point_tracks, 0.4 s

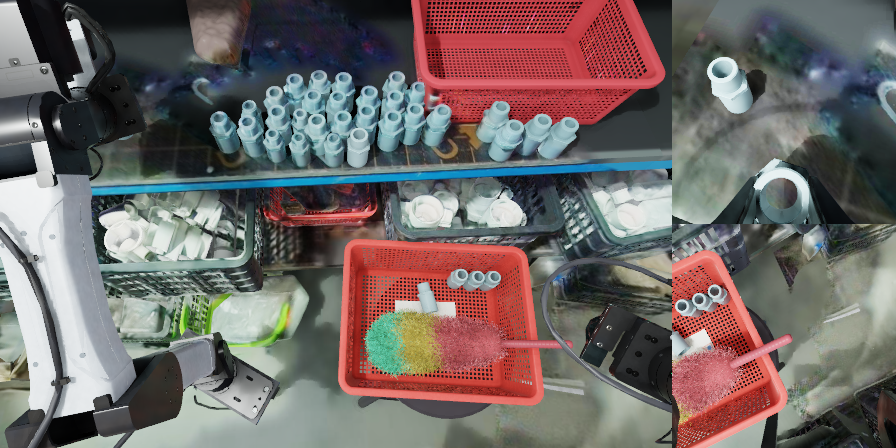R 356 145 481, 23 -1 97, 88 43 -20, 98. L -300 -149 530, -29 -33 90, 93 -34 17, 24. Camera 800, 0 -42 -91
0: (703.1, 387.9, 0.364)
1: (586.6, 323.3, 0.493)
2: (689.5, 371.8, 0.469)
10: (80.5, 118.2, 0.422)
11: (123.5, 104.8, 0.534)
12: (88.8, 114.6, 0.526)

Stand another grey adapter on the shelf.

0: (703.1, 387.9, 0.364)
1: (586.5, 323.3, 0.493)
2: (689.5, 371.8, 0.469)
10: (81.6, 73.1, 0.465)
11: (116.6, 78.4, 0.578)
12: (102.2, 82.4, 0.575)
